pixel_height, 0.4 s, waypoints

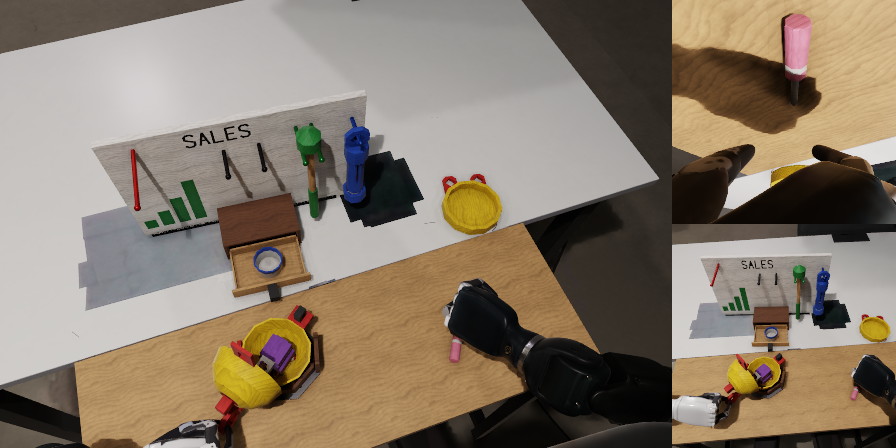R 215 809 316, 14 87 47, -96 0 28, 44, tips -31 78 171, -33 141 178, -32 98 117, -52 101 114, -69 103 109. L -159 808 142, 41 54 73, 87 -1 -49, 7, tips -7 95 171, -7 128 182, 6 98 122, 25 101 123, 44 103 122. Camera 862, 0 87 50, 100 0 0

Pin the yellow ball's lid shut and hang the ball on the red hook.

R459342033500500500499t500501500i500500500 L224424054500500500493t500500500i500499500
